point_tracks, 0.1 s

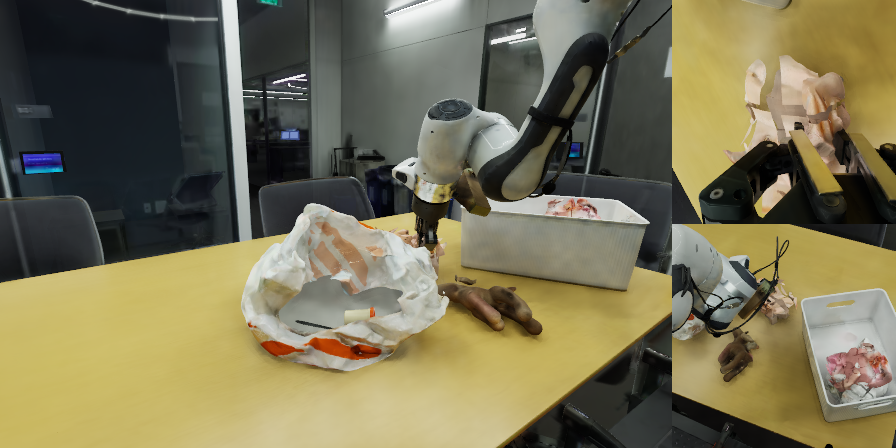R 199 50 847, 2 71 70, -4 70 -71, 26. Camera 351, 0 -97 -26
0: (429.7, 207.2, 0.762)
1: (419.9, 238.3, 0.863)
2: (422.5, 252.9, 0.830)

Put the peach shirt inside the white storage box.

0: (429.7, 209.8, 0.764)
1: (421.0, 245.0, 0.854)
2: (422.1, 251.5, 0.839)
